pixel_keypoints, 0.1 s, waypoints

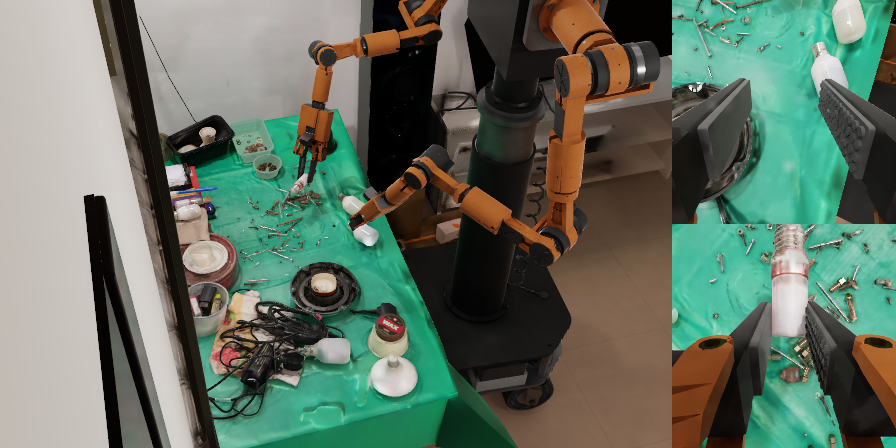R -82 -131 2261, -18 92 34, -88 -31 36, 21. L 64 -7 2062, -32 28 91, 82 -40 41, 45. Base. Camera 1616, 0 -71 -70

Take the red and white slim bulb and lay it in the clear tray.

R463338530446395536444385539 L556483494546494494525514491 B500500501
